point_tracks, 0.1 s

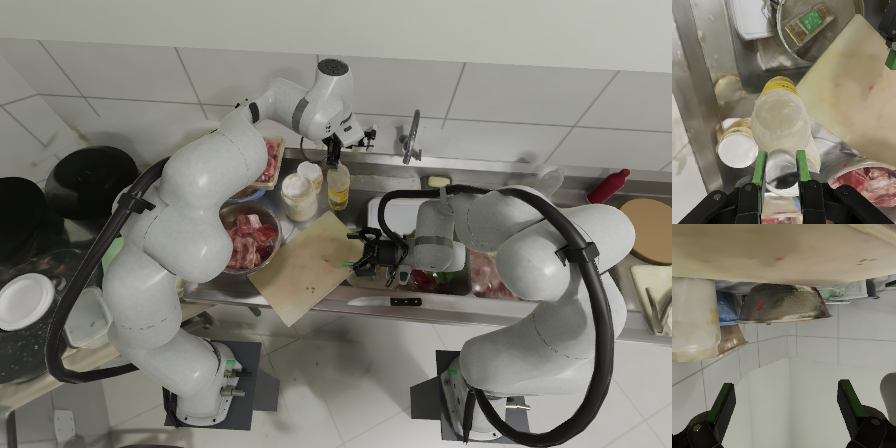R 25 78 1133, -95 -4 32, -19 87 -45, 91. L -3 -180 1109, 1 46 89, -14 88 -46, 30. Camera 1473, -1 -46 -89
0: (383.2, 252.2, 1.095)
1: (347.3, 233.7, 1.158)
2: (340.9, 266.7, 1.108)
10: (334.5, 136.0, 1.002)
11: (333.8, 170.0, 1.097)
12: (336.2, 156.5, 1.120)

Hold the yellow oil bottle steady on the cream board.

0: (383.2, 252.3, 1.094)
1: (347.3, 233.7, 1.158)
2: (340.8, 266.8, 1.108)
10: (324.5, 154.7, 0.973)
11: (325.4, 183.4, 1.075)
12: (326.5, 177.5, 1.084)
